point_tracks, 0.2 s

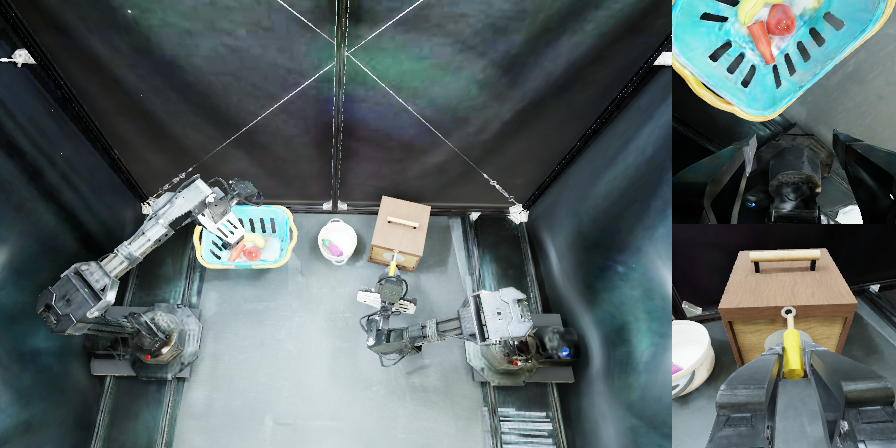R 153 127 1175, 24 -76 60, 97 23 -10, 13. L -287 39 1084, -3 45 89, 74 61 -28, 62. Camera 1252, 2 -43 -90
0: (384.7, 309.5, 1.103)
1: (386.4, 269.2, 1.176)
2: (398.3, 272.1, 1.173)
10: (210.8, 217.2, 0.977)
11: (232.6, 249.6, 1.072)
12: (210.7, 229.5, 1.095)

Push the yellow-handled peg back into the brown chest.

0: (384.6, 309.2, 1.106)
1: (388.6, 269.6, 1.179)
2: (395.8, 271.3, 1.177)
10: (210.8, 217.1, 0.977)
11: (232.5, 249.6, 1.073)
12: (210.7, 229.6, 1.095)
